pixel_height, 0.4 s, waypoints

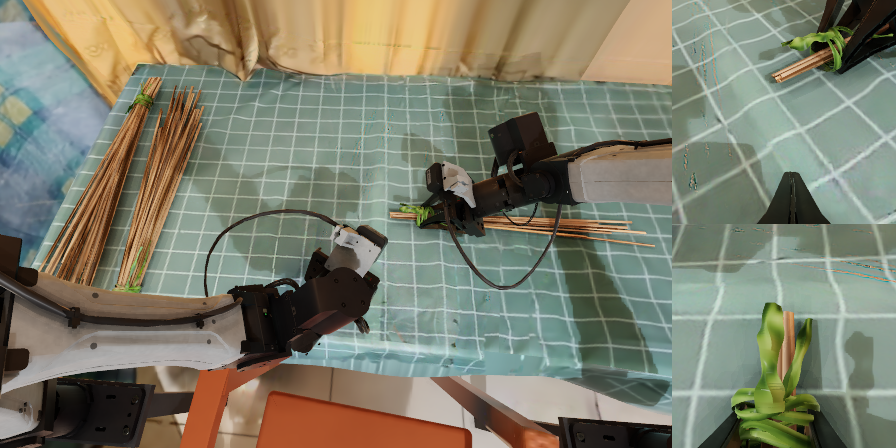R 143 542 278, -78 62 2, 4 2 100, 29. L 28 513 195, 49 51 71, 81 3 -58, 0. Camera 557, -3 90 44, 100 3 0

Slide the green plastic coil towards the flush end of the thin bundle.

R425217015500500500489 L366253049501498498501
